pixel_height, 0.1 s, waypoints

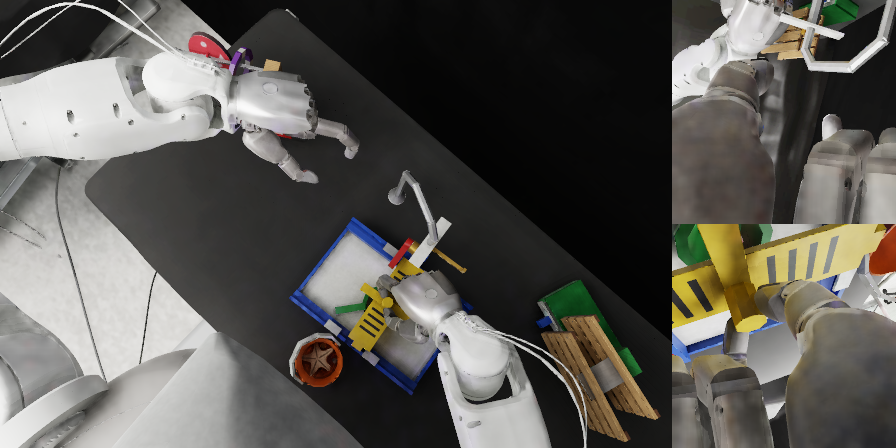R 88 902 51, -36 93 -1, 10 2 -99, 15, tips -39 -88 192, -37 -110 193, -19 -80 96, 0 -82 92, 20 -87 81. L -12 686 239, 53 74 -42, 81 -31 49, 50, tips -48 71 199, -46 131 200, -17 78 100, 1 80 93, 21 83 84. Camera 998, 0 98 21, 100 0 0

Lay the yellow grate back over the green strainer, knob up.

R382302092501501501492t499501501i500500500l500500500 L328163312500500500502t500500500i500499500r500500500
